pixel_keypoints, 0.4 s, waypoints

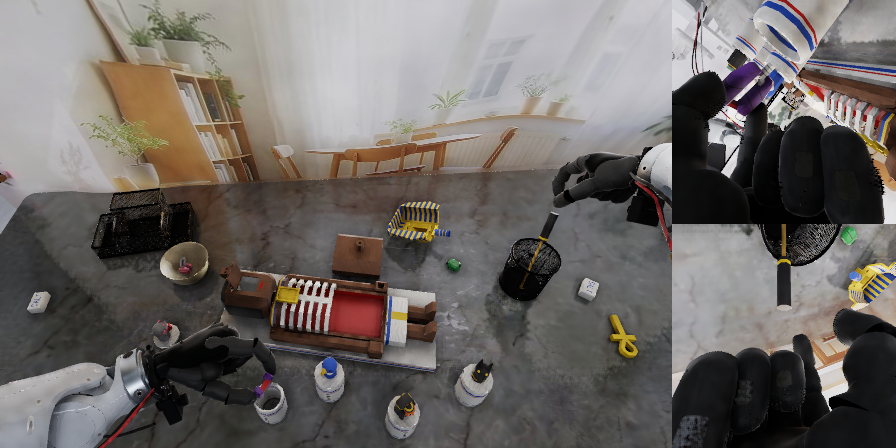R 399 -46 712, -70 41 59, -44 40 -81, 32, tips -17 -130 216, -3 -163 201, -6 -114 116, 1 -118 100, 4 -112 83. L -110 233 583, 82 54 -18, 54 -63 56, 29, tips -16 149 195, -7 178 188, -14 134 98, -5 130 90, 3 129 80. Camera 711, -2 -66 -75

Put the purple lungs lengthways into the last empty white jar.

R798412500722454503722471497t500500500i500500500m500500500l500500500 L361667499429728483420745511t500500500i500500500m500500500
